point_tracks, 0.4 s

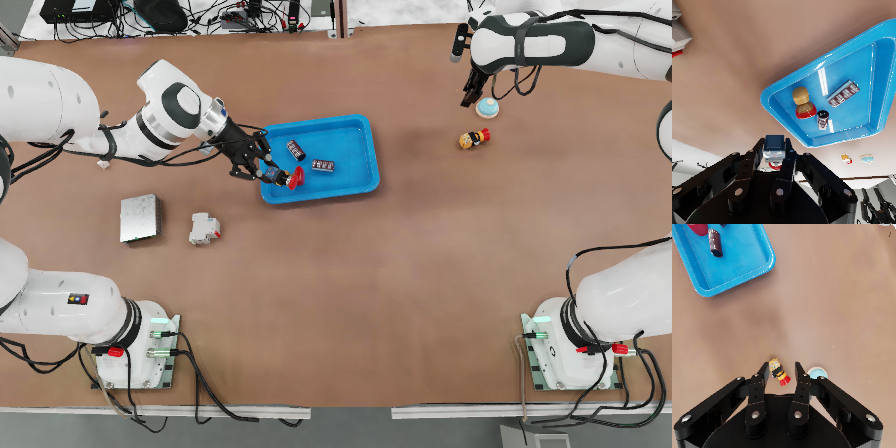R 344 -336 1053, -7 36 93, 26 -89 36, 46. L -170 -130 1032, 60 52 60, 41 -85 33, 37. Camera 1029, -6 -38 -92
0: (486.2, 62.4, 0.941)
1: (465.2, 105.7, 1.041)
2: (468.9, 86.2, 1.064)
10: (234.8, 143.5, 0.959)
11: (275.1, 164.6, 1.041)
12: (264.9, 182.5, 1.022)

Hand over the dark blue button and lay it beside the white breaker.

0: (501.4, 54.9, 0.966)
1: (478.4, 97.6, 1.066)
2: (481.1, 78.6, 1.090)
10: (218.1, 156.4, 0.951)
11: (255.9, 183.4, 1.027)
12: (251.9, 189.8, 1.020)
